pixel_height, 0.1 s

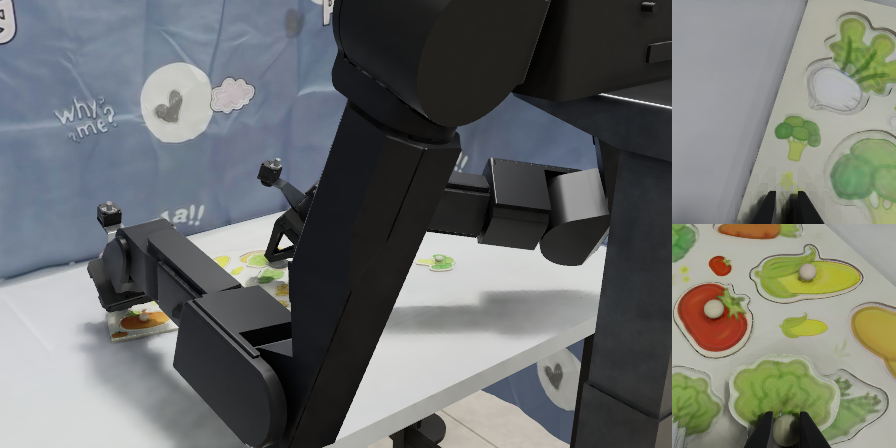R -93 458 1041, -66 71 25, 33 -2 94, 12. L -303 492 954, -41 72 55, 80 0 60, 10. Camera 510, 0 37 93, 100 0 0

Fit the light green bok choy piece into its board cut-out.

R264260055498508502488 L123306011498500498501
